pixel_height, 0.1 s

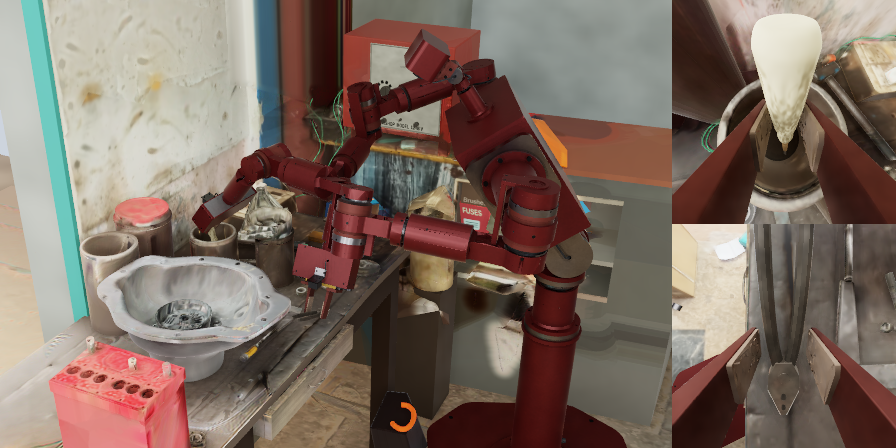R -45 1051 1632, -22 88 -41, -88 0 47, 34. L -304 927 1820, -44 74 51, 65 -13 75, 21. Camera 1090, 0 45 89, 100 0 0

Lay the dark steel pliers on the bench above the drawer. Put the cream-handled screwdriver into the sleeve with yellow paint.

R316313035500501500466 L210225163499500501479
